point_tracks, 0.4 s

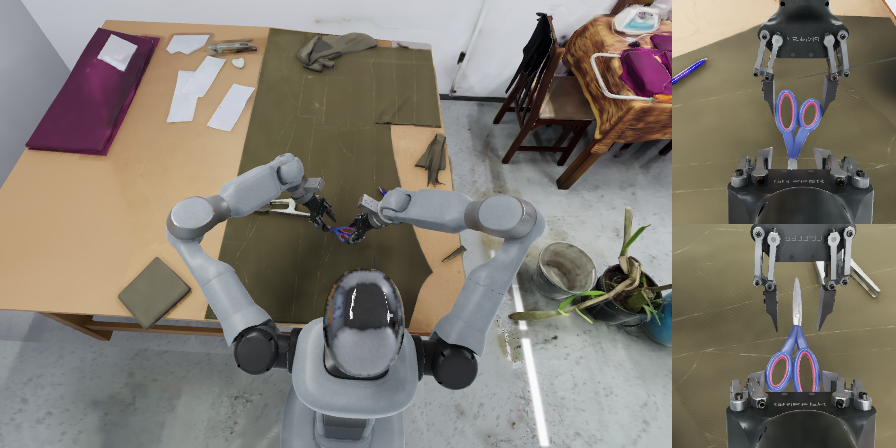R 40 38 1348, -48 30 82, 31 -82 49, 66. L -14 9 1350, 47 57 67, -30 82 -48, 51. Camera 1267, 1 -51 -86
0: (365.4, 224.3, 1.250)
1: (343.6, 244.5, 1.327)
2: (350.7, 224.7, 1.369)
10: (315.2, 206.4, 1.270)
11: (329.1, 234.7, 1.333)
12: (335.2, 218.4, 1.368)

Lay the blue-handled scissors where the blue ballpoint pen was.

0: (365.3, 224.3, 1.249)
1: (345.3, 239.6, 1.337)
2: (348.9, 229.4, 1.359)
10: (316.8, 209.0, 1.277)
11: (330.6, 237.2, 1.340)
12: (336.6, 220.8, 1.375)
